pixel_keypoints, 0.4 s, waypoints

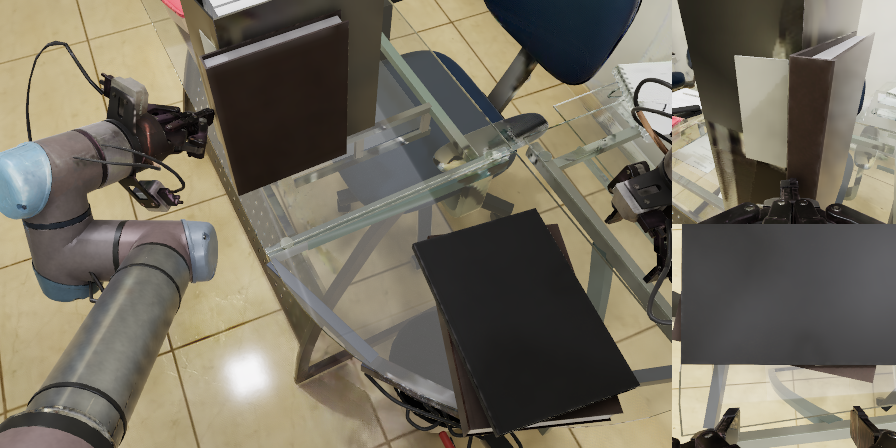R 396 33 793, 0 52 86, -30 -81 49, 87. L -194 -157 882, 51 -37 78, 82 49 -30, 0. Camera 871, -1 -52 -86

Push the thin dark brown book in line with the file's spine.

R837463500817591498771487501 L324364501389338501379329500
